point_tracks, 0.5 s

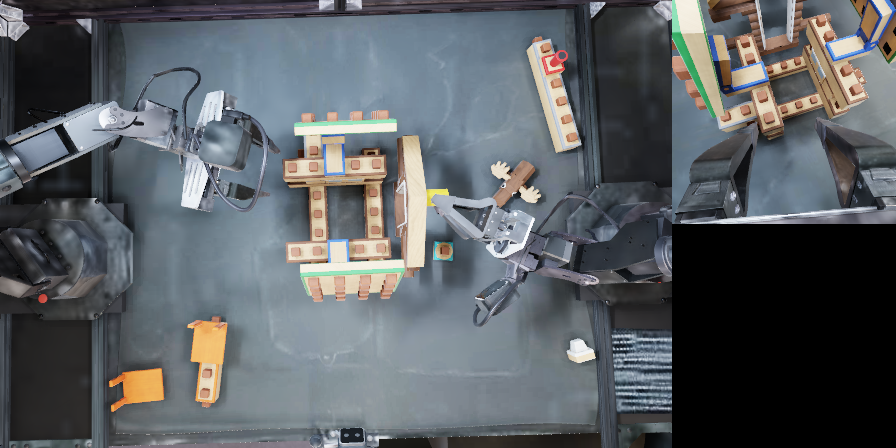R 139 -31 666, -93 -36 4, 2 7 100, 22. L -97 -75 692, 72 21 66, -21 97 -8, 57. Camera 856, -1 -7 -100
0: (521.9, 233.2, 0.661)
1: (441.1, 199.6, 0.645)
2: (435.3, 203.2, 0.687)
10: (188.7, 144.0, 0.613)
11: (260.9, 197.2, 0.689)
12: (273.0, 144.8, 0.695)

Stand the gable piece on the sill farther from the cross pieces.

0: (511.2, 232.3, 0.660)
1: (428.5, 200.3, 0.654)
2: (425.9, 202.0, 0.674)
10: (188.7, 143.9, 0.613)
11: (260.7, 197.6, 0.689)
12: (273.1, 144.5, 0.695)
